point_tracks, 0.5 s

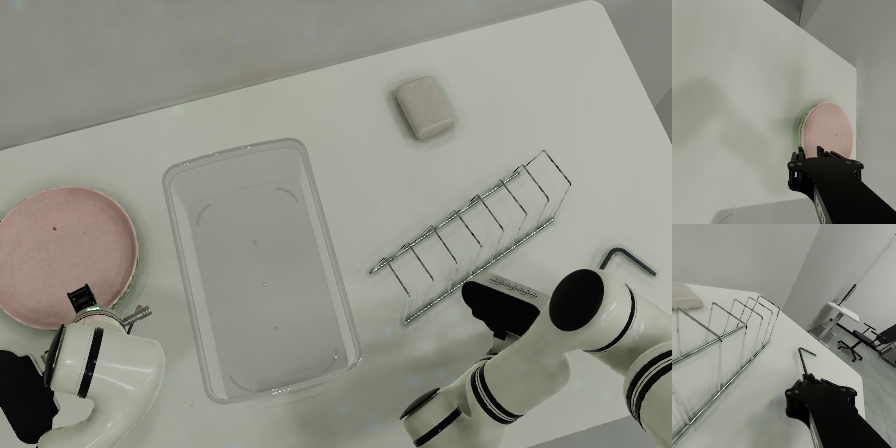R 312 107 1013, 63 -31 71, 77 29 -57, 5. L -293 113 956, -30 -1 95, -43 -89 -14, 29. Camera 1022, 0 -35 -94
0: (535.1, 346.0, 0.928)
1: (568.2, 303.8, 1.020)
2: (586.7, 310.6, 1.006)
10: (95.7, 330.6, 0.842)
11: (85.8, 299.5, 0.953)
12: (104.7, 334.6, 0.960)

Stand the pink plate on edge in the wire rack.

0: (533.5, 348.4, 0.932)
1: (558.2, 302.4, 1.031)
2: (594.4, 315.9, 1.003)
10: (84.2, 325.6, 0.845)
11: (84.4, 301.9, 0.961)
12: (105.9, 334.4, 0.964)
